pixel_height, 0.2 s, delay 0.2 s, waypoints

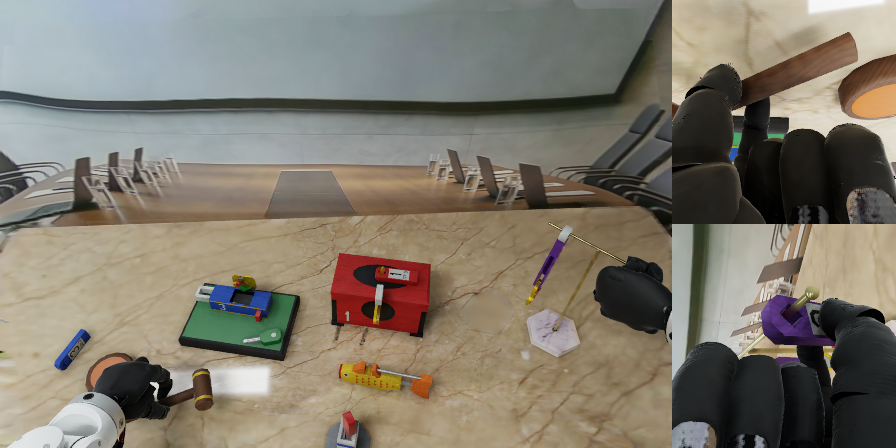R 454 594 445, 47 72 50, 74 -2 -67, 9, tips 14 -135 183, 14 -155 183, -3 -130 114, 11 -124 105, 25 -126 96. L -296 758 335, 47 88 7, -36 12 93, 12, tips -7 143 198, -10 155 184, -25 138 99, -4 131 97, 12 130 94. Camera 810, -1 71 70, 100 2 0

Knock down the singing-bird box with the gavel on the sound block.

R631284217500500500491t500500500i500500500 L184411013507509509488t499500500i500500500
